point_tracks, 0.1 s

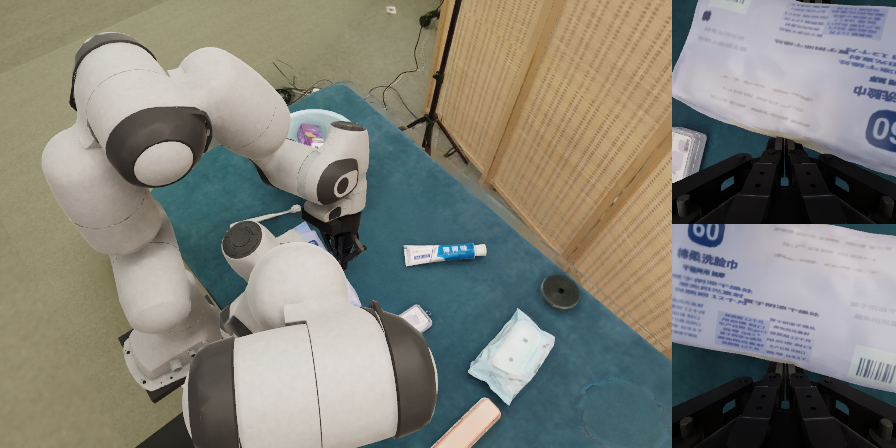R -97 153 1098, 16 40 90, 65 64 -40, 1. L 11 89 1141, -4 84 54, -70 -41 59, 1. Camera 1109, 0 -53 -85
0: (276.6, 278.2, 0.989)
1: (288.3, 291.3, 1.102)
2: (294.4, 298.2, 1.094)
10: (343.4, 218.5, 1.077)
11: (337.6, 261.5, 1.148)
12: (344.3, 265.8, 1.135)

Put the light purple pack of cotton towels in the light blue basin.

0: (279.9, 278.0, 0.977)
1: (292.4, 291.4, 1.089)
2: (298.4, 298.0, 1.081)
10: (338.6, 216.6, 1.062)
11: (331.7, 260.3, 1.132)
12: (338.2, 264.6, 1.120)
